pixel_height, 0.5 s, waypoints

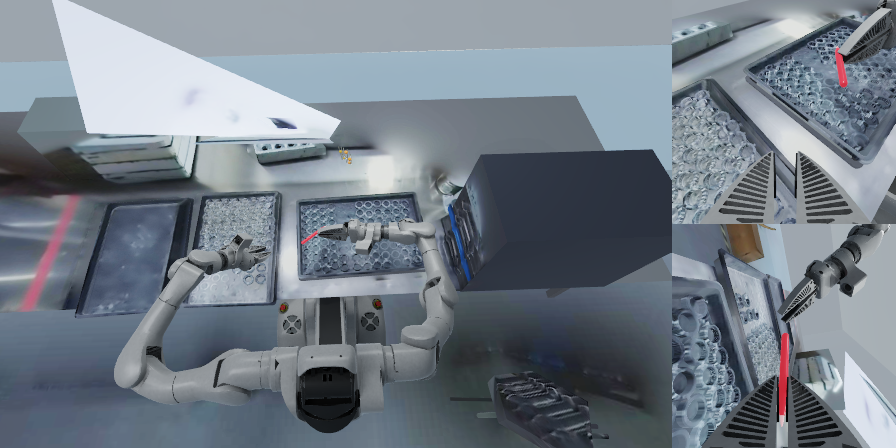R -64 1236 656, -98 20 10, -17 -97 19, 9. L -281 1254 582, 44 75 48, 76 -2 -66, 24. Camera 1401, 0 87 49, 100 0 0

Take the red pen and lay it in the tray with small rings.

R321233165500500500491 L299241208503514502505
